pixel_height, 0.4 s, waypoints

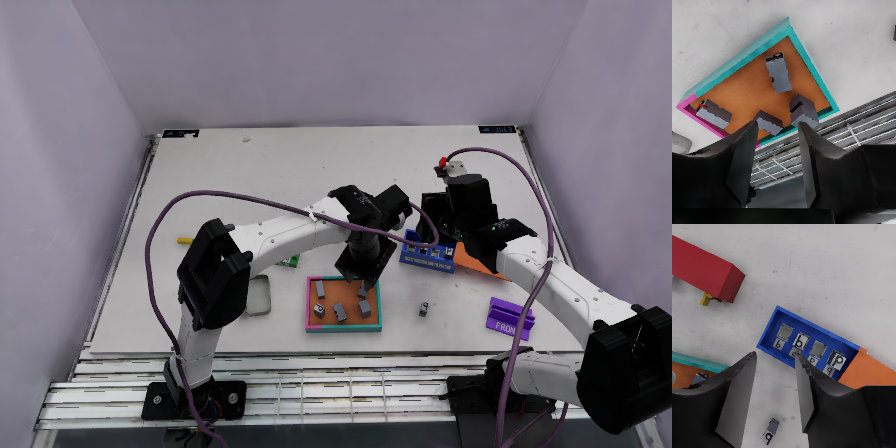R 183 735 492, -26 65 72, 97 16 20, 36. L 36 781 388, 13 98 12, 84 -5 -53, 40. Camera 881, -2 83 56, 100 2 0

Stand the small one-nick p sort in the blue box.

R427226146500500500501 L364286073506474502501
